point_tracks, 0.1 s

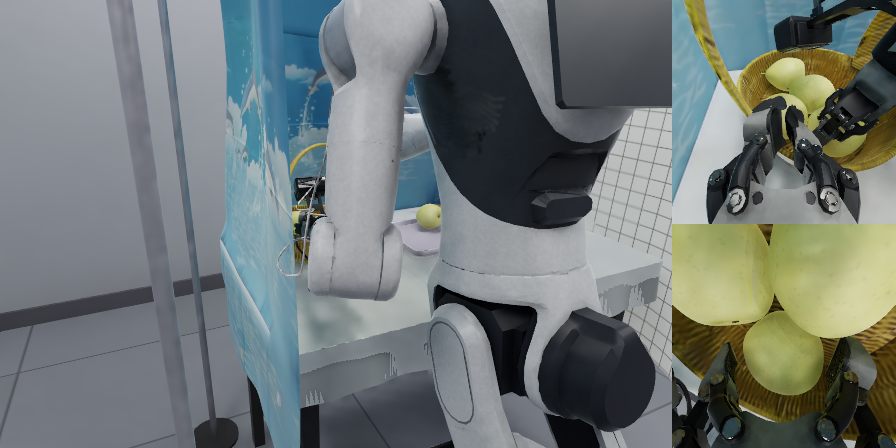R -10 44 1202, -27 93 26, 52 -9 85, 101. L -69 -4 1136, -31 -19 93, 95 -10 30, 0. Camera 507, 0 -94 -35
0: (344.7, 197.2, 1.171)
1: (319.3, 243.8, 1.151)
2: (343.9, 238.2, 1.253)
10: (321.7, 232.4, 1.024)
11: (311.8, 222.0, 1.139)
12: (303.9, 222.8, 1.133)

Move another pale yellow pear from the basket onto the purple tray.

0: (344.7, 198.9, 1.170)
1: (323.7, 244.6, 1.168)
2: (340.0, 240.6, 1.236)
10: (321.7, 233.5, 1.024)
11: (311.8, 223.3, 1.139)
12: (303.9, 224.1, 1.133)
